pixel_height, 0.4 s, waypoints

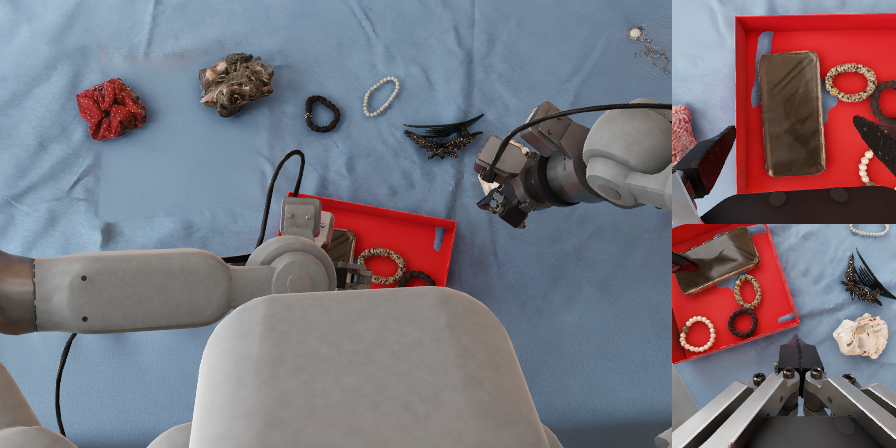R 184 1163 473, -33 93 18, 50 1 87, 0. L -27 1250 412, 6 95 31, 99 -2 -12, 100. Camera 1327, 0 93 36, 100 0 0

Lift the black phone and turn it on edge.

R483205164500500500500 L318288013500500500501
